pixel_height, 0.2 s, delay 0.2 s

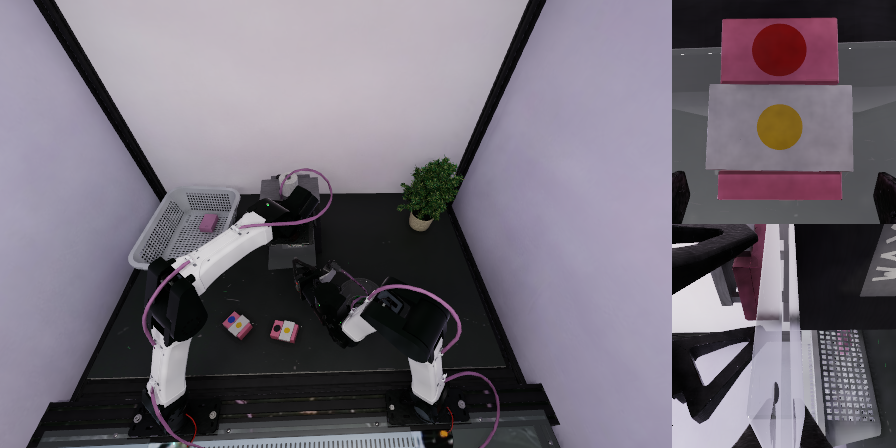R -97 698 451, -54 0 84, 0 100 0, 8. L -114 672 530, -4 85 52, 100 1 7, 80. Camera 847, 2 76 65, 100 -2 0

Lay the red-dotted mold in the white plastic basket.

R296264149500500500492 L291236178500499500491
